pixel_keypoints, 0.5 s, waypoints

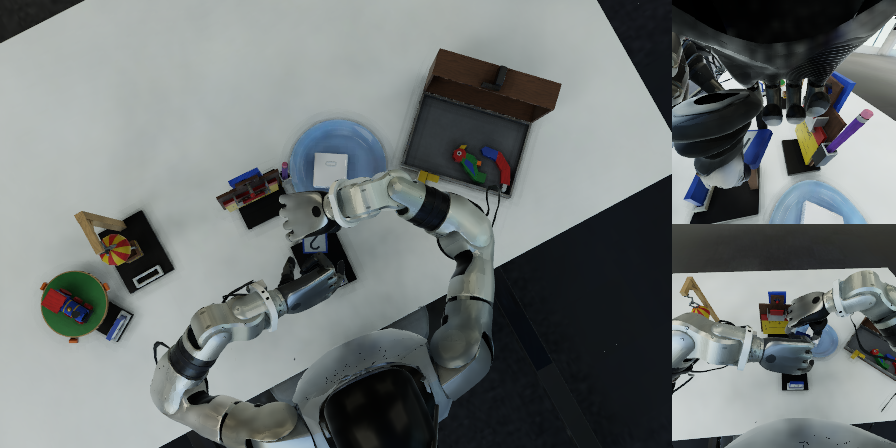R -36 4 1173, 9 17 98, 99 -14 -7, 39, tips -9 -62 138, -7 -115 135, 5 -76 88, 19 -80 86, 30 -85 75. L -35 58 1164, 1 -63 78, 100 6 4, 66, tips -9 59 138, -10 140 133, 7 79 84, 22 81 85, 36 82 77. Camera 1339, 0 -7 -100

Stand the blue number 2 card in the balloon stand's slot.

R466482501470506500482503502t500500500m500500500l500500500 L475622517503544514453539515t500501500i500500500l500500500
